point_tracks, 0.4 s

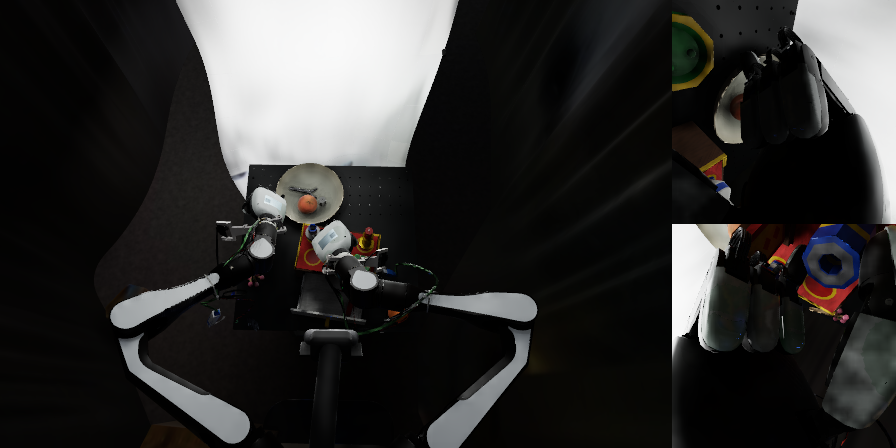R 12 90 1116, -19 45 87, 41 85 -34, 40, tips 40 104 69, 43 41 79, 23 76 1, 39 72 -12, 53 71 -25. L -209 -1 1193, 2 37 93, 17 -92 36, 85, tips 29 -129 78, 33 -18 89, 15 -76 10, 30 -76 -4, 44 -76 -15. Camera 1184, 1 -37 -93
0: (351.1, 239.8, 1.011)
1: (335.8, 249.2, 1.126)
2: (345.5, 269.8, 1.105)
3: (0.040, 0.104, 0.069)
4: (0.043, 0.041, 0.079)
5: (0.023, 0.076, 0.001)
6: (0.039, 0.072, -0.012)
7: (0.053, 0.071, -0.025)
10: (250.7, 205.8, 1.081)
11: (263.9, 206.3, 1.212)
12: (255.0, 241.6, 1.174)
13: (0.029, -0.129, 0.078)
14: (0.033, -0.018, 0.089)
15: (0.015, -0.076, 0.010)
16: (0.030, -0.076, -0.004)
17: (0.044, -0.076, -0.015)

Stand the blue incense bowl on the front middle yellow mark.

0: (349.5, 240.0, 1.016)
1: (337.7, 256.1, 1.125)
2: (340.9, 262.9, 1.118)
10: (251.2, 205.5, 1.081)
11: (264.9, 205.2, 1.212)
12: (255.5, 242.6, 1.172)
14: (0.033, -0.019, 0.089)
